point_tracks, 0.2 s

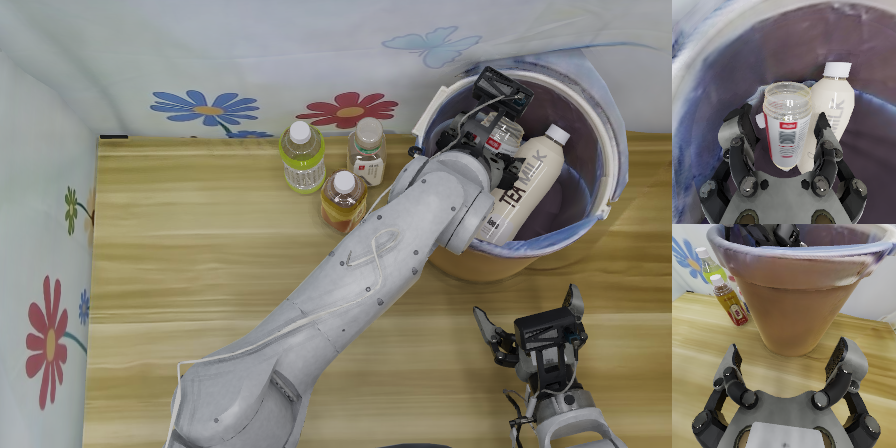R 244 92 1104, -22 -84 49, 97 -23 4, 121. L 210 -105 1135, 38 -35 86, 84 52 -16, 79. Camera 1283, 0 -24 -97
0: (552.5, 378.9, 1.045)
1: (469.6, 306.3, 1.101)
2: (572.1, 281.7, 1.107)
10: (468.8, 172.3, 1.032)
11: (522.5, 165.1, 1.126)
12: (458.9, 128.0, 1.143)

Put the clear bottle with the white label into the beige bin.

10: (469.8, 172.5, 1.031)
11: (523.6, 165.2, 1.126)
12: (459.8, 128.1, 1.142)
